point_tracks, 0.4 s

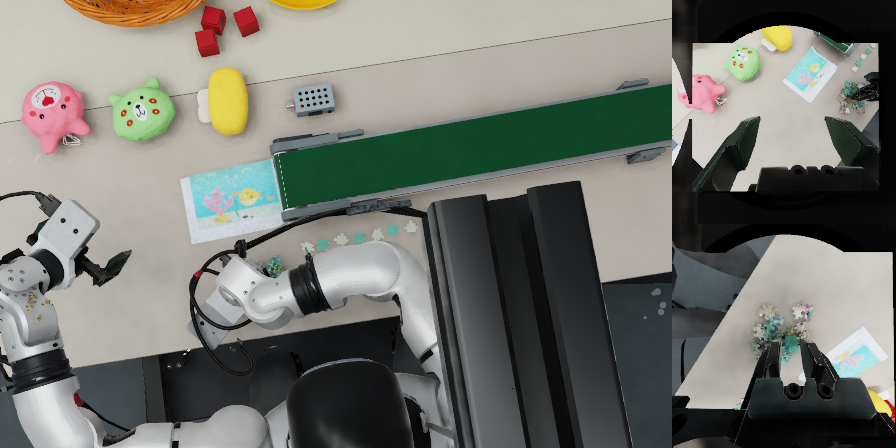R -126 90 1204, -3 7 100, -77 -63 1, 20. L -306 15 1097, 41 -36 84, 77 63 -11, 76. Camera 1240, 0 -16 -99
0: (241.9, 287.5, 1.085)
1: (259.2, 295.5, 1.204)
2: (237.5, 277.7, 1.205)
10: (38.3, 273.1, 0.996)
11: (130.2, 258.7, 1.092)
12: (75.8, 212.8, 1.102)

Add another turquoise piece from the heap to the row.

0: (328.5, 260.9, 1.088)
1: (337.6, 274.2, 1.207)
2: (317.2, 258.2, 1.209)
10: (38.3, 273.1, 0.996)
11: (130.1, 258.7, 1.092)
12: (75.9, 213.0, 1.102)
